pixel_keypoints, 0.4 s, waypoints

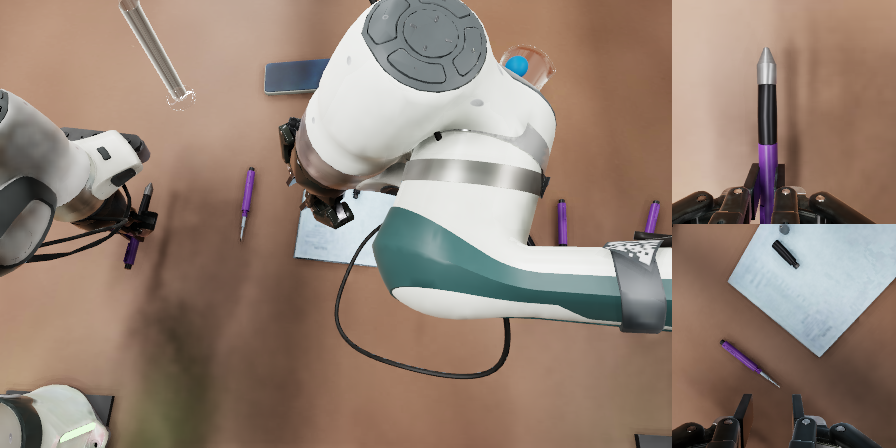R -45 -44 572, -28 18 94, 49 87 -2, 32. L -332 15 711, -1 33 94, 100 10 -3, 14. Camera 748, 0 -33 -94

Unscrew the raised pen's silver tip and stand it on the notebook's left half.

R489409500456424500477479500 L286459470325508473316499476
